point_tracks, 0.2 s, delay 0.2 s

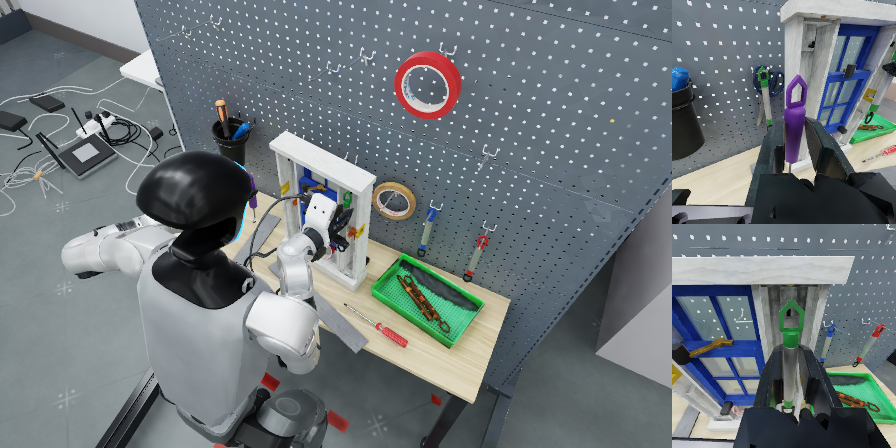R 22 -30 952, 60 -54 59, 80 47 -38, 14. L -197 -81 1035, 81 -38 45, 58 63 -52, 21. Camera 1014, 0 -64 -77
0: (310.5, 241.8, 0.882)
1: (339.8, 206.0, 0.959)
2: (352.7, 213.3, 0.946)
10: (201.5, 207.8, 0.981)
11: (255.0, 194.2, 1.024)
12: (246.5, 183.8, 1.045)

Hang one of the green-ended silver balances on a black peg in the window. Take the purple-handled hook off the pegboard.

0: (313.6, 238.1, 0.888)
1: (344.8, 204.1, 0.962)
2: (352.5, 208.3, 0.955)
10: (201.6, 207.7, 0.981)
11: (252.9, 191.5, 1.029)
12: (248.7, 186.4, 1.040)
